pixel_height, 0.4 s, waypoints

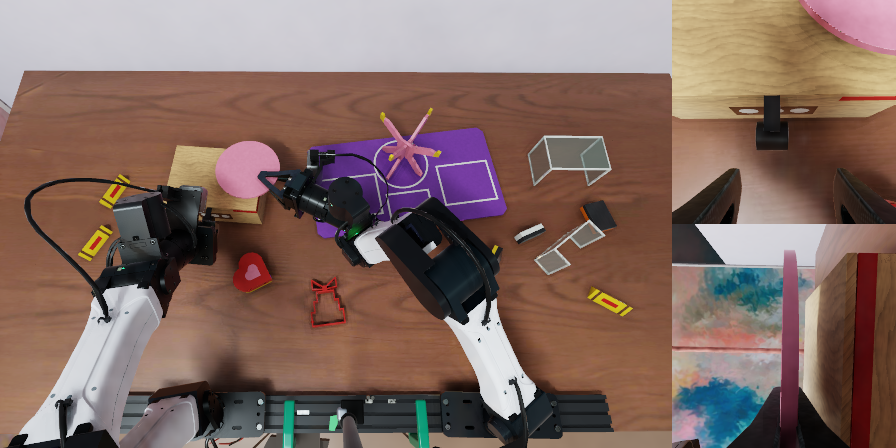R -129 689 353, -89 0 45, 0 100 0, 5. L -237 686 247, 8 79 61, 99 -2 -10, 44. Camera 793, 1 94 35, 100 -1 0

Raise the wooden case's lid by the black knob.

R266177104500500500495 L200228105499497502501
